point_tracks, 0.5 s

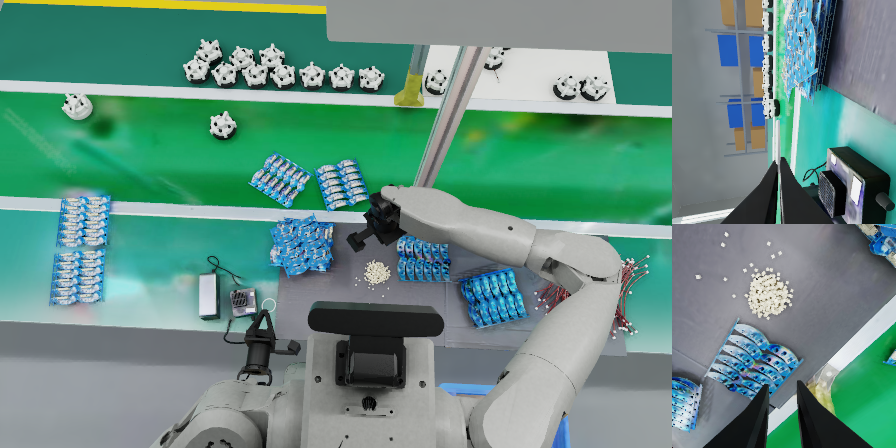R 128 35 1300, 5 42 91, -55 -75 38, 20. L -191 241 1306, 6 -84 53, 2 53 85, 2. Camera 1424, 0 -35 -94
0: (385.8, 217.9, 1.192)
1: (388.3, 243.0, 1.293)
2: (379.5, 231.7, 1.308)
10: (258.1, 358.3, 1.242)
11: (265.3, 315.5, 1.316)
12: (264.2, 312.4, 1.297)

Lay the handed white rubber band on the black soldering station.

0: (386.1, 217.0, 1.189)
1: (388.4, 241.8, 1.291)
2: (379.7, 230.5, 1.305)
10: (231.7, 371.6, 1.260)
11: (239.7, 328.7, 1.334)
12: (238.6, 326.0, 1.317)
